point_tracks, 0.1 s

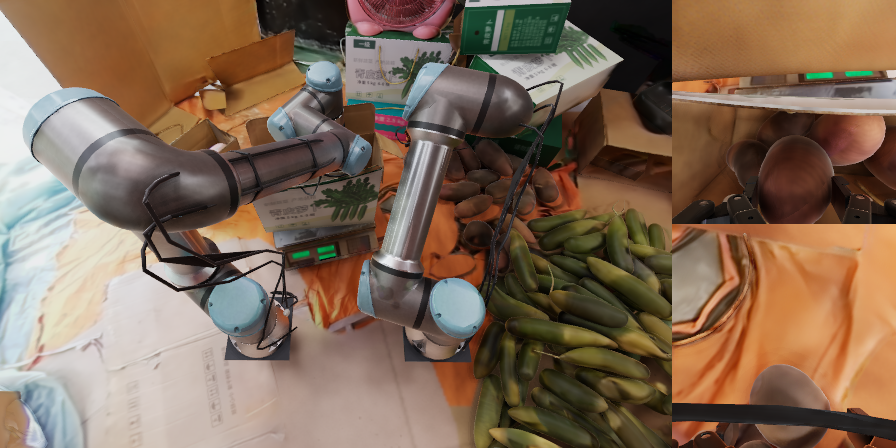R 298 -264 1351, -16 55 82, -50 -76 42, 87. L -6 -168 1021, 6 46 88, -98 18 -3, 63. Camera 1128, -2 -47 -88
0: (425.9, 130.3, 1.253)
1: (422.9, 164.3, 1.329)
2: (406.3, 145.2, 1.373)
10: (331.0, 137.0, 0.915)
11: (319.9, 168.0, 1.020)
12: (348.2, 162.9, 1.022)

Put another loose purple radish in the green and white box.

0: (425.0, 132.2, 1.258)
1: (422.1, 166.1, 1.333)
2: (405.5, 146.9, 1.379)
10: (330.8, 138.2, 0.918)
11: (326.4, 167.9, 1.024)
12: (341.1, 165.3, 1.025)
